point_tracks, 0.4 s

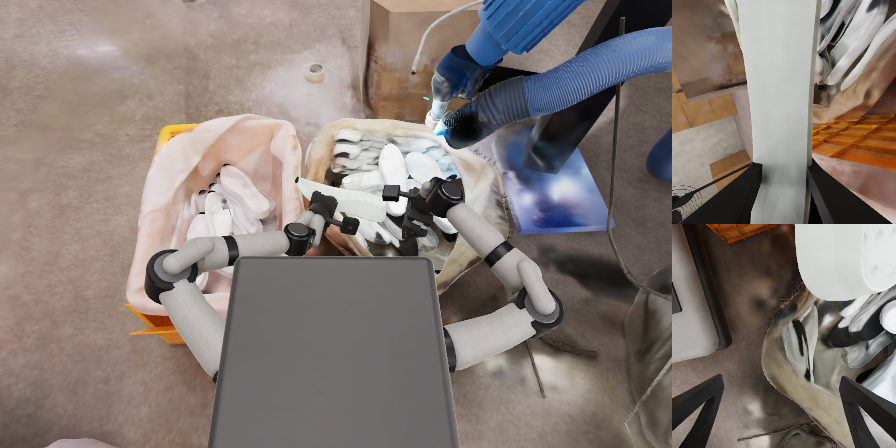R 198 -1 1117, -27 52 81, 24 -78 58, 89. L -17 -62 1144, 30 -37 88, -29 85 45, 23. Camera 1426, 1 -54 -84
0: (428.1, 198.5, 1.020)
1: (405.5, 239.4, 1.085)
2: (410.9, 208.5, 1.148)
10: (315.3, 217.0, 1.038)
11: (327.7, 208.6, 1.154)
12: (332.0, 195.2, 1.134)

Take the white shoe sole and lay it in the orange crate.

0: (428.4, 198.0, 1.019)
1: (405.8, 238.8, 1.086)
2: (411.2, 207.7, 1.148)
10: (297.4, 206.2, 1.030)
11: (311.0, 194.5, 1.141)
12: (312.3, 188.0, 1.132)
